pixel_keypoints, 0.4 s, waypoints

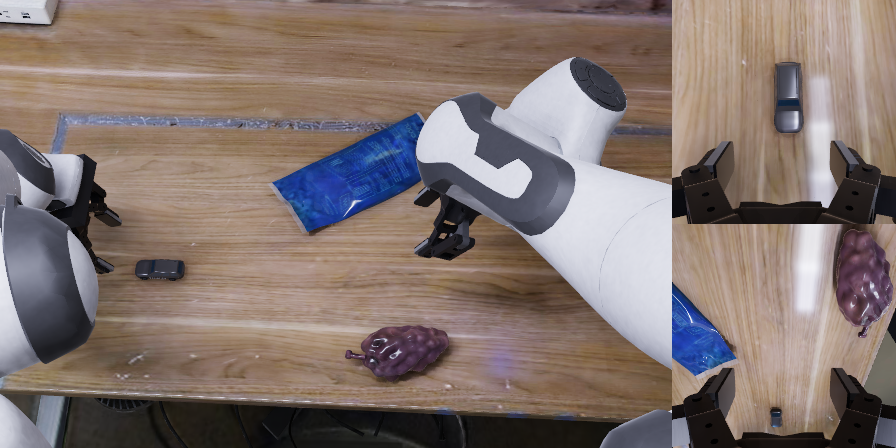R 114 0 1058, -42 41 81, -4 88 -47, 64. L -327 28 1183, 41 42 81, -4 90 -44, 64. Camera 1144, 0 -47 -89

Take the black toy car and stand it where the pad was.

R641437500588461499589542501 L202461474258562472268478477
